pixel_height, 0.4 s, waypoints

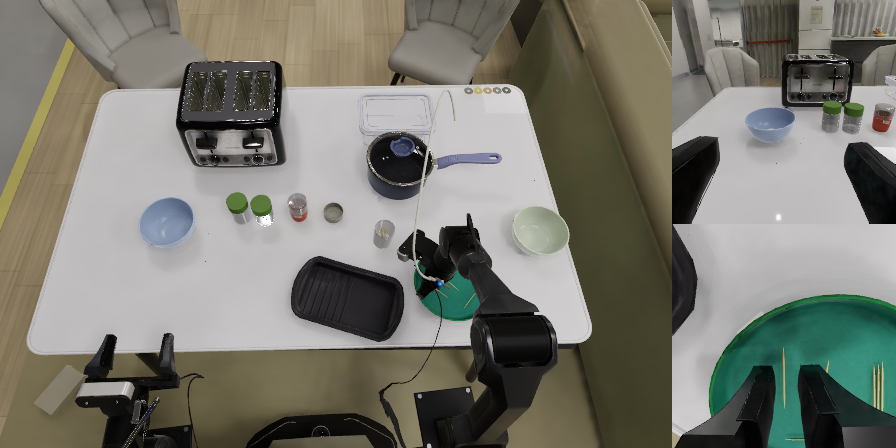R 233 939 333, 0 100 -1, 64 1 77, 14. L -352 790 162, -4 7 100, 100 5 4, 82. Camera 975, 1 89 45, 100 -1 0

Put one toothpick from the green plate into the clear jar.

R432285013501500500499 L139342185500500500500
